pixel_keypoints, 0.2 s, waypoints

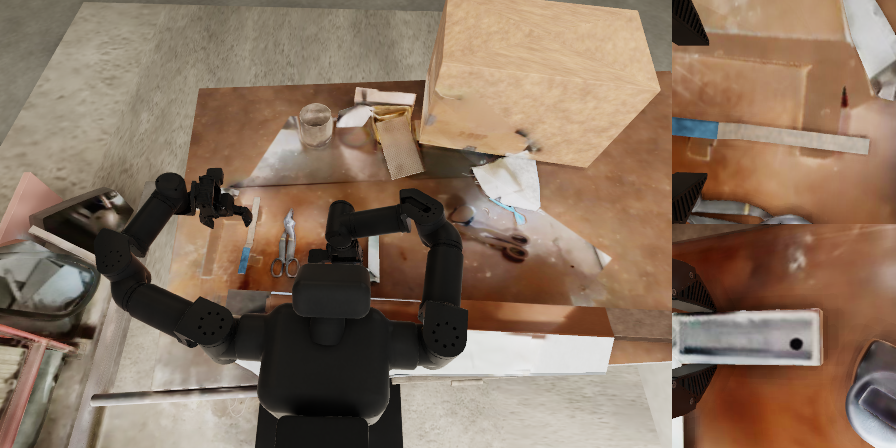R 83 177 1378, 25 45 85, 5 -89 46, 50. L -360 10 1329, 0 47 88, 100 -4 2, 108. Camera 1324, 0 -47 -88

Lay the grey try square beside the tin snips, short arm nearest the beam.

R516557505523593501523559507 L387478500414503500379506500
